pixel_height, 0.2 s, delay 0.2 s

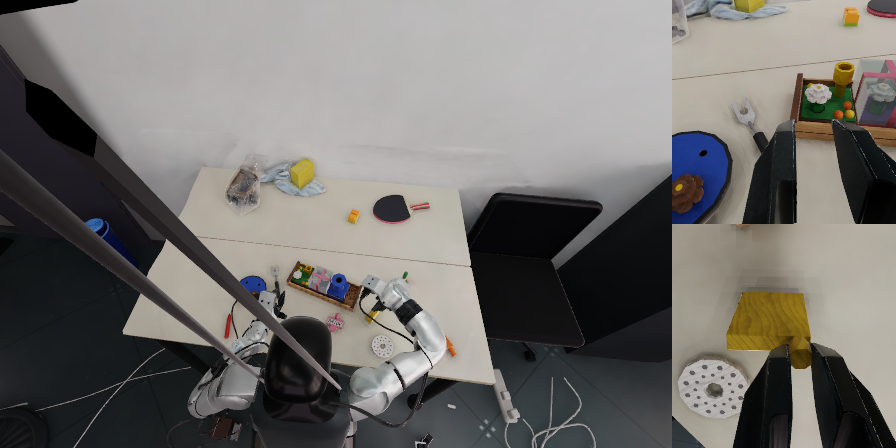R 172 935 399, -14 98 11, 63 0 78, 12. L -153 906 431, 26 26 93, 96 0 -27, 21. Camera 1012, 2 79 62, 100 -3 0

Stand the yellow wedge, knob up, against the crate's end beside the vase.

R371290120500483501488 L280292106500500500499
